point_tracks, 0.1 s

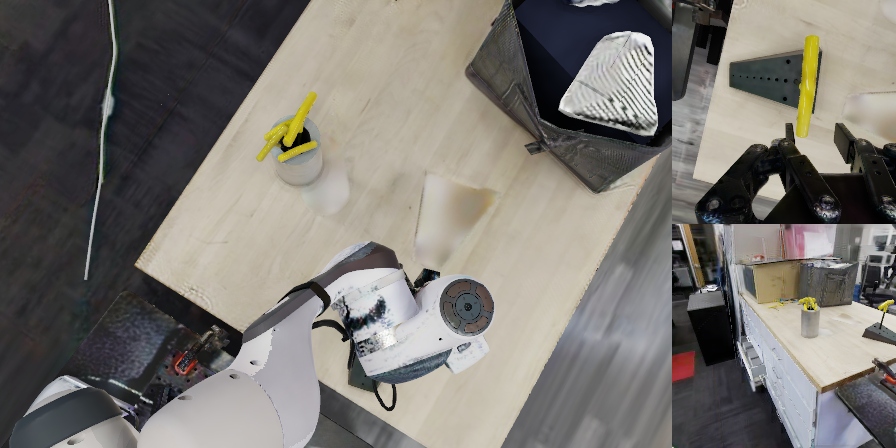R 126 151 1181, -9 16 98, 23 -96 17, 44. Camera 1435, -1 -20 -98
0: (427.4, 312.6, 1.063)
1: (407.9, 334.2, 1.176)
2: (416.0, 296.2, 1.187)

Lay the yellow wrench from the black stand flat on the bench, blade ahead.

0: (432.2, 314.0, 1.065)
1: (409.1, 334.8, 1.177)
2: (419.9, 298.1, 1.188)
